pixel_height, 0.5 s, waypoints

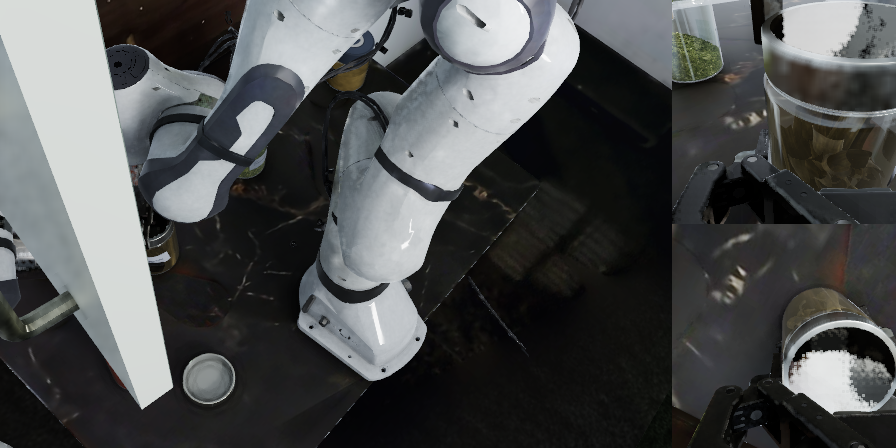R -155 898 514, 1 100 0, -9 0 -100, 78. L -148 970 518, 91 30 29, 30 0 -95, 81. Camera 1004, 13 85 51, 99 -15 0

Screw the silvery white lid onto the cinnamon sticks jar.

R149224102501586500459 L158245034500500500460
